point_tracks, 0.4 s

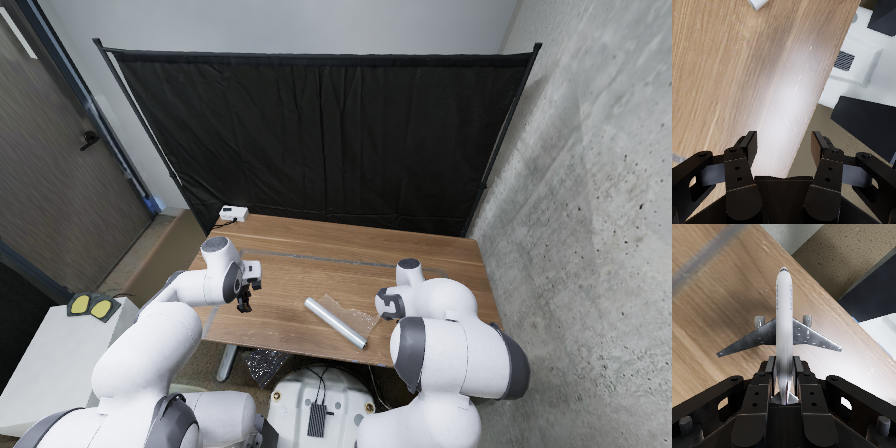R 290 396 1076, 16 82 55, -78 45 -44, 16. L -315 276 983, 4 68 73, 23 71 -67, 50. Camera 1151, 3 -69 -72
0: (409.8, 305.3, 1.010)
1: (413.2, 322.9, 1.084)
2: (407.3, 328.4, 1.068)
10: (237.7, 283.9, 0.896)
11: (247.9, 310.4, 0.960)
12: (247.6, 292.8, 1.007)

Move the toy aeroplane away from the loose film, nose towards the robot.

0: (420.8, 302.0, 1.040)
1: (420.0, 323.3, 1.101)
2: (415.5, 324.6, 1.097)
10: (237.7, 283.9, 0.896)
11: (247.9, 310.5, 0.960)
12: (247.6, 292.8, 1.007)
